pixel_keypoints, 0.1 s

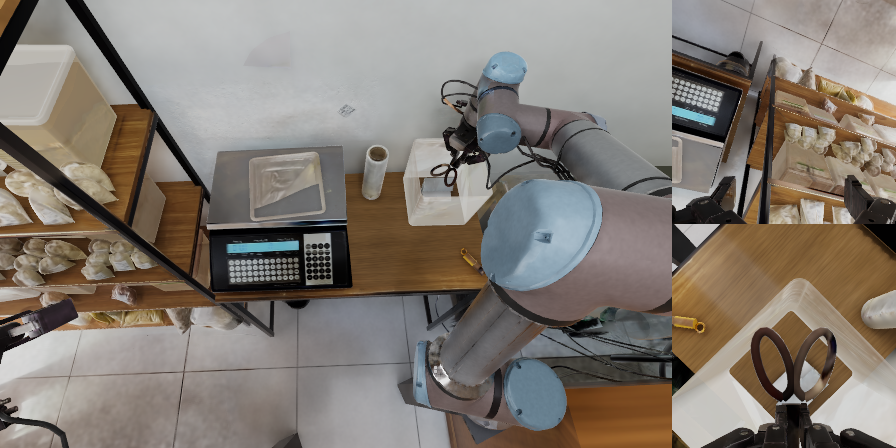R 333 -173 954, 0 43 90, -72 -62 30, 12. L -410 130 471, -20 -2 98, -92 34 -18, 87. Camera 1018, 0 -43 -90

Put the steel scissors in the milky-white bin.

R633371517621415517615409513 L133693500157666499245619501
